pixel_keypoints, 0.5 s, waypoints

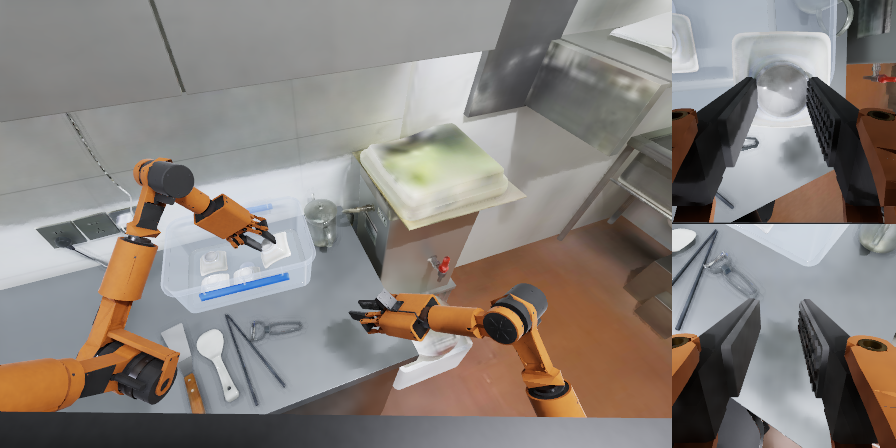R 54 192 714, -55 15 82, 63 -57 53, 25. L -181 47 813, 43 41 81, 85 -48 -21, 34. Base. Camera 846, 0 -69 -73

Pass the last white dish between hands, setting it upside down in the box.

R562631499518638498531614503 L424477560438512568430515551 B500500500
